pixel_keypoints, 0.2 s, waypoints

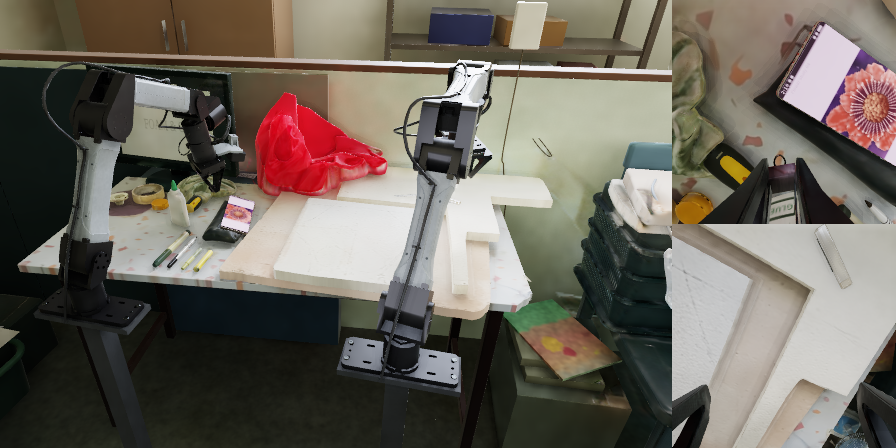R 274 -116 1110, -5 76 65, 96 -16 25, 98. L -325 -103 1252, 11 76 64, 57 48 -67, 19. Camera 630, 1 -86 -50

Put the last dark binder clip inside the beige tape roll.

R626359499592431498639420500 L354375510371435512368428508
